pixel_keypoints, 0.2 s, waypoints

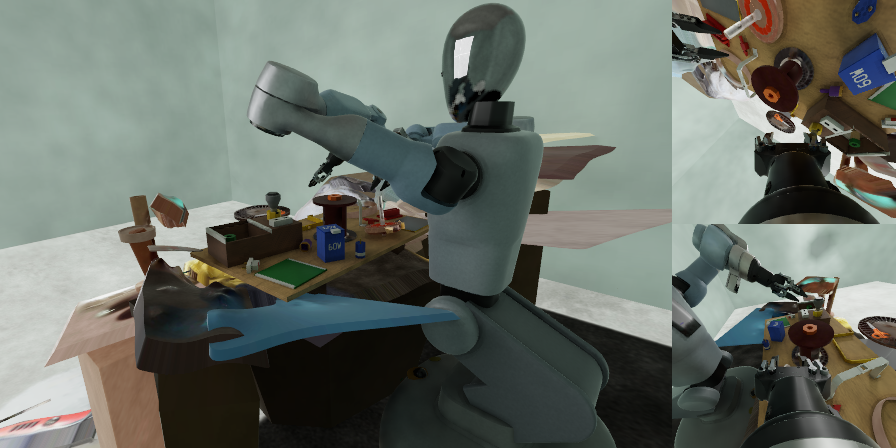R 144 -125 1320, -56 72 -42, -65 -7 75, 46. L -66 -145 1207, -51 38 77, -43 67 -61, 72. Camera 1052, -1 -96 -29

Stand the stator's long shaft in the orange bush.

R552413489546451495533452488 L498403500473444503485422498
